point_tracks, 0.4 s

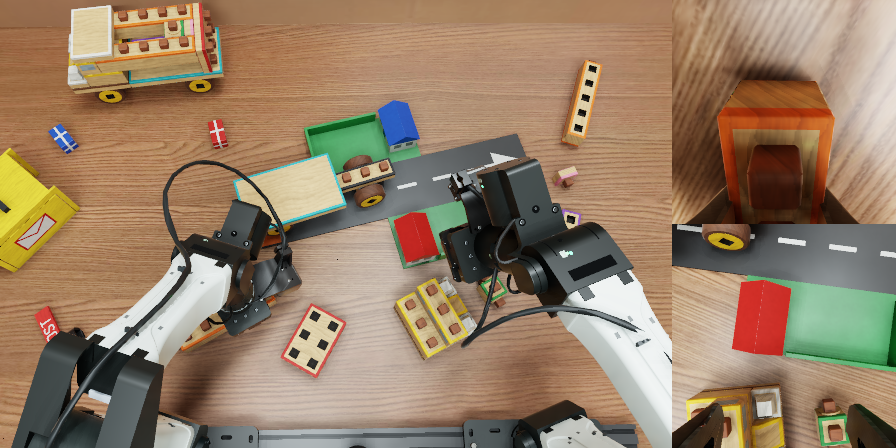R 179 20 768, -17 -6 98, 93 -35 14, 62. L -145 131 887, -1 34 94, 50 81 -29, 31. Camera 899, 0 -34 -94
0: (508.7, 248.0, 0.650)
1: (440.3, 249.7, 0.763)
2: (493.8, 228.5, 0.774)
10: (231.5, 289.5, 0.774)
11: (251.4, 321.5, 0.879)
12: (236.7, 293.6, 0.894)

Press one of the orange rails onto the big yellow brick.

0: (557.4, 238.4, 0.655)
1: (488.4, 232.1, 0.772)
2: (546.0, 224.9, 0.776)
10: (244.1, 278.9, 0.743)
11: (258.6, 304.6, 0.853)
12: (252.5, 293.4, 0.859)
